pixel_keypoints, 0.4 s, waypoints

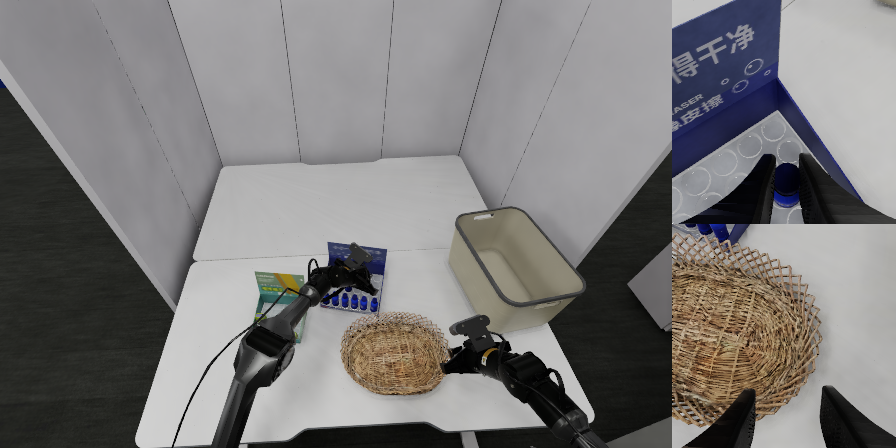R 295 302 802, -15 18 97, 95 -24 20, 37. L 98 162 1062, 55 11 83, 68 52 -52, 14. Camera 994, -3 -69 -72

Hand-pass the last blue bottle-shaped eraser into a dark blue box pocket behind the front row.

R652704500611695499634683501 L511585522533586524528580517
